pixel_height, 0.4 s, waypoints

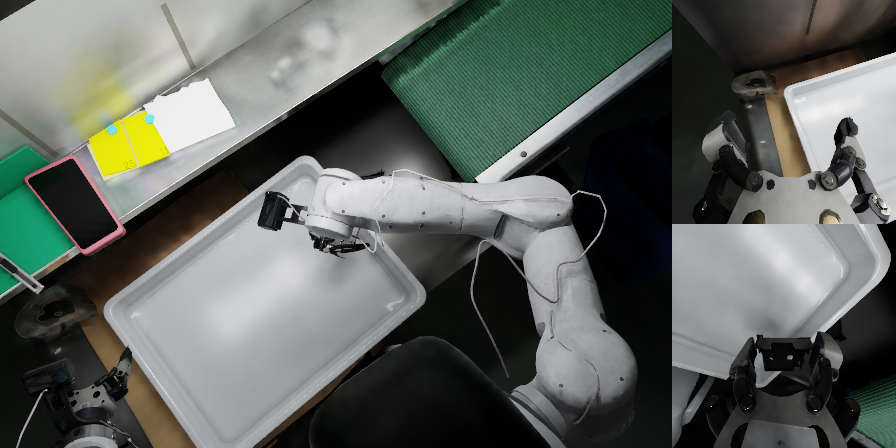R -24 1173 272, -11 99 9, 25 -6 97, 78. L -423 1075 6, -29 58 76, 93 -1 36, 120. Camera 1305, 0 97 23, 100 0 0

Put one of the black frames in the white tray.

R311244052500499500459
